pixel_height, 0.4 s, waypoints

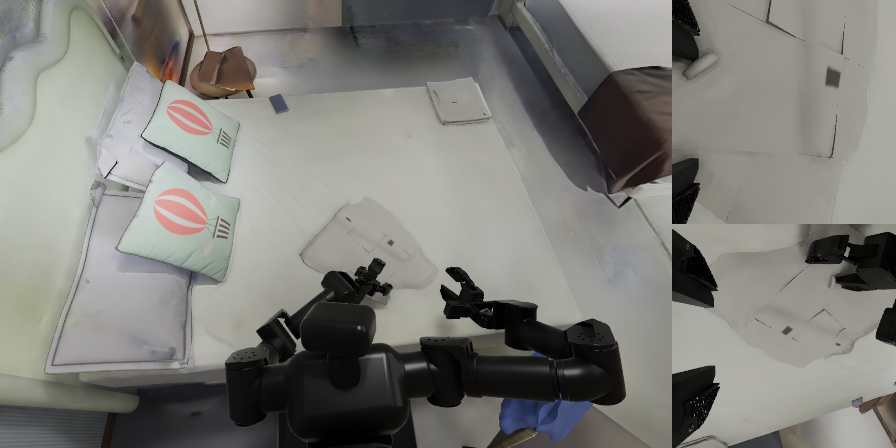R 372 1178 463, -34 56 75, 17 -75 64, 55. L 158 1381 553, 40 75 53, 80 0 -60, 82. Camera 1394, -1 86 51, 100 2 0

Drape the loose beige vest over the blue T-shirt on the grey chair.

R433276201497503508501 L368275031500501497500
